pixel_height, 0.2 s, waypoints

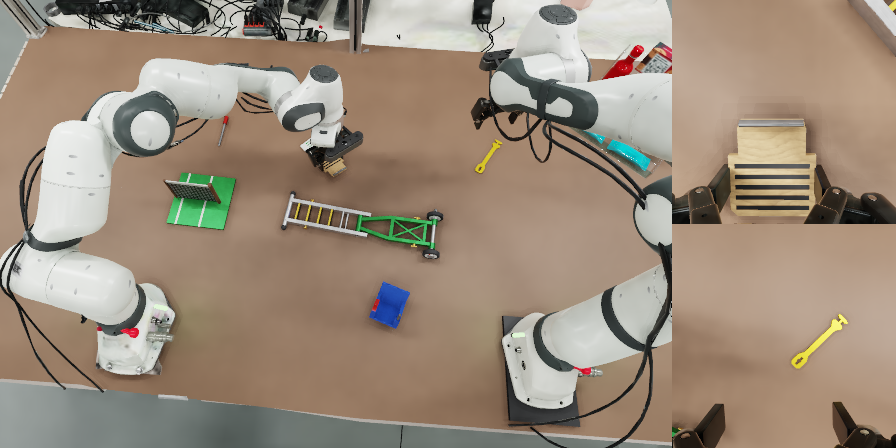R 421 930 682, 1 100 0, 98 -1 19, 88. L -8 1151 696, 4 99 -11, -81 -3 -58, 70. Camera 1162, 1 92 39, 100 -1 0

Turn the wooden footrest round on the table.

R494124232500501500501 L333160010503501498459
